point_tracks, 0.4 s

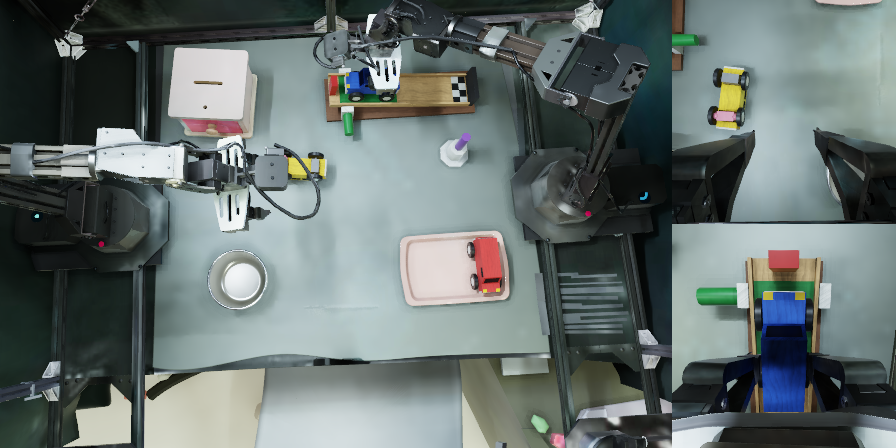R 81 -301 1003, -12 19 97, -7 -98 18, 36. L -128 -50 860, 42 14 89, 6 98 -18, 51. Camera 1029, 0 -18 -98
0: (388.7, 46.8, 0.886)
1: (376.5, 90.9, 0.998)
2: (374.3, 65.9, 1.008)
10: (220.4, 180.6, 0.753)
11: (264.3, 215.3, 0.854)
12: (262.9, 176.2, 0.867)

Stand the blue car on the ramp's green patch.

0: (388.7, 47.4, 0.886)
1: (376.8, 94.9, 0.997)
2: (374.0, 62.7, 1.009)
10: (220.3, 180.7, 0.753)
11: (264.2, 215.5, 0.854)
12: (262.8, 176.0, 0.867)
